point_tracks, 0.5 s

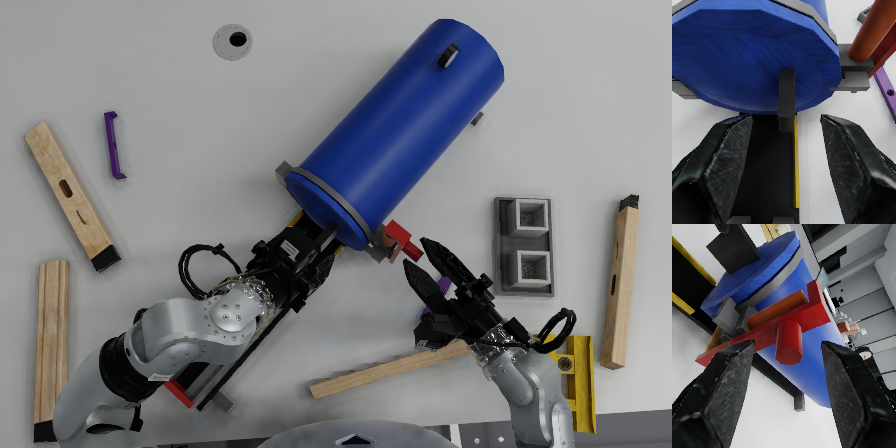R 97 38 715, -62 -73 29, 35 -59 -73, 40. L -26 28 727, 50 -42 76, 76 63 -15, 41. Camera 839, 0 -23 -97
0: (490.5, 337.7, 0.679)
1: (407.8, 270.7, 0.737)
2: (431.3, 242.0, 0.693)
10: (252.7, 299.7, 0.636)
11: (333.4, 264.5, 0.723)
12: (294.6, 231.5, 0.732)

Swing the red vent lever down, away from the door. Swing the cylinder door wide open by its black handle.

0: (489.1, 336.7, 0.679)
1: (406.3, 269.8, 0.736)
2: (429.3, 241.4, 0.692)
10: (256.1, 291.4, 0.646)
11: (334.6, 256.3, 0.733)
12: (295.7, 224.6, 0.742)
